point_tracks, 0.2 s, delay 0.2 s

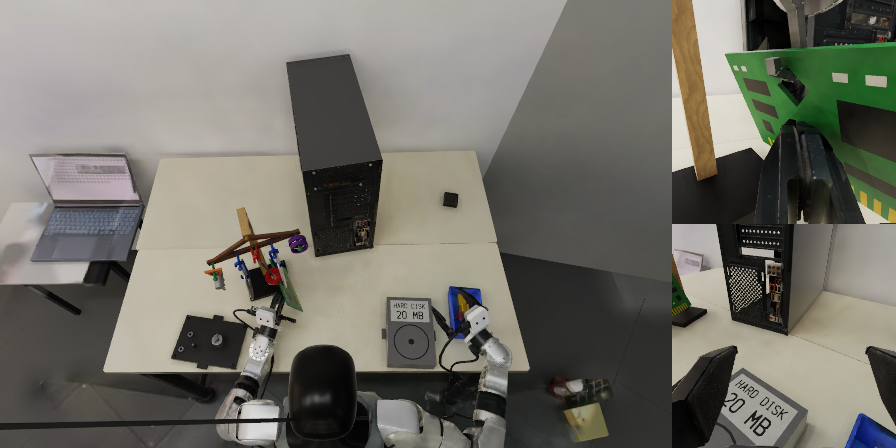R 282 196 1003, -52 -67 53, 85 -48 23, 81. L -151 188 1125, 28 -90 34, 96 23 -18, 0. Camera 1147, -3 -53 -85
0: (481.6, 340.7, 0.940)
1: (431.7, 312.2, 0.991)
2: (463.0, 291.2, 1.014)
10: (268.5, 332.3, 1.084)
11: (286.0, 291.2, 1.123)
12: (279.4, 289.4, 1.127)

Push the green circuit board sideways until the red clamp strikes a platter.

0: (481.5, 340.7, 0.940)
1: (431.6, 312.3, 0.992)
2: (463.0, 291.1, 1.015)
10: (269.4, 332.2, 1.084)
11: (287.1, 291.3, 1.122)
12: (280.6, 289.4, 1.126)
